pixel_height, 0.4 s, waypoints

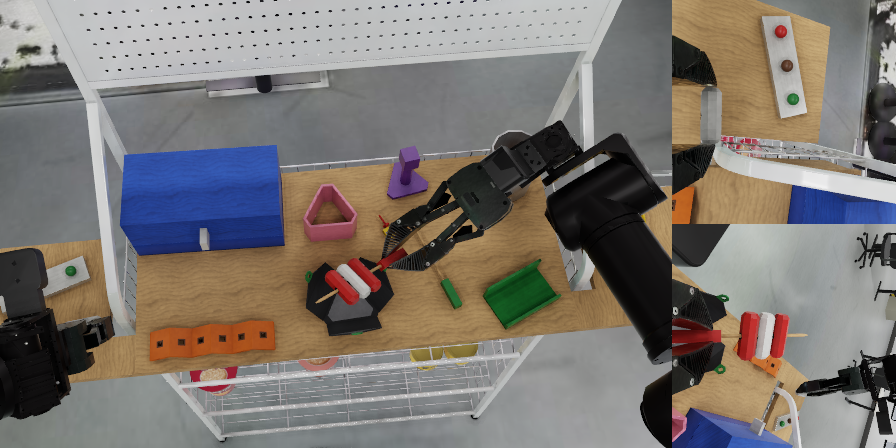R 76 864 367, -78 47 -41, -55 -19 82, 11. L -352 945 296, -12 88 47, 97 1 23, 49. Camera 1100, 0 90 43, 100 0 0

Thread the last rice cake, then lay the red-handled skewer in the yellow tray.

R393258236500500500489 L115323185493523500490
